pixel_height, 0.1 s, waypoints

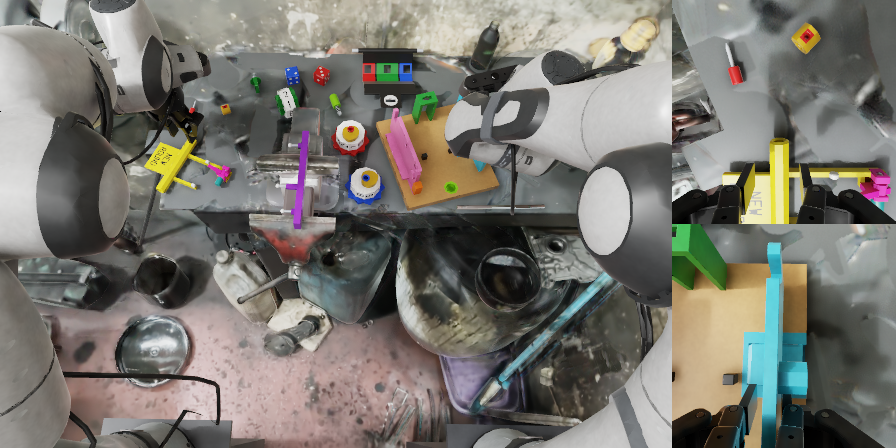R 303 874 558, -8 96 25, 96 1 28, 25. L -324 862 577, 1 100 0, 92 -1 -39, 41. Camera 922, 1 92 39, 100 -1 0

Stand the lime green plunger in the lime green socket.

R475145047500500500499 L183134061501499500499
